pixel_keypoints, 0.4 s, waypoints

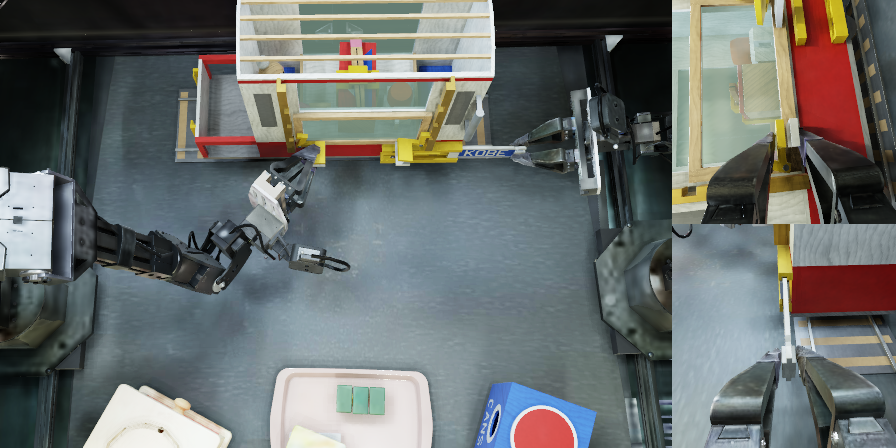R 271 -108 970, -96 8 28, -1 -97 26, 9. L -32 -97 922, 65 -71 26, -4 31 95, 16. Camera 976, 0 -26 -96

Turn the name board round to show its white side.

R781378501695402501695383499 L420487500477402492477394508
